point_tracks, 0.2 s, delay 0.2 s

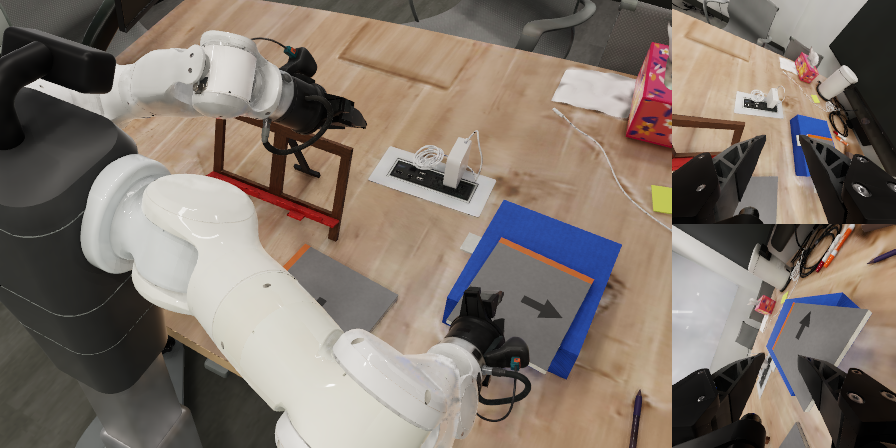R 239 129 1027, 52 -35 78, 15 94 32, 41. L 21 -155 1088, 69 15 71, 71 4 -70, 43. Camera 1009, 0 -67 -74
0: (465.2, 349.0, 0.934)
1: (493.3, 291.2, 1.018)
2: (496.4, 327.7, 1.037)
10: (294.0, 105.7, 1.003)
11: (363.7, 125.4, 1.066)
12: (335.1, 127.6, 1.110)

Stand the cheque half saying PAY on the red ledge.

0: (438.6, 401.0, 0.964)
1: (477.8, 333.5, 1.022)
2: (471.3, 358.9, 1.061)
10: (293.9, 105.6, 1.003)
11: (363.5, 125.4, 1.066)
12: (335.1, 127.7, 1.110)
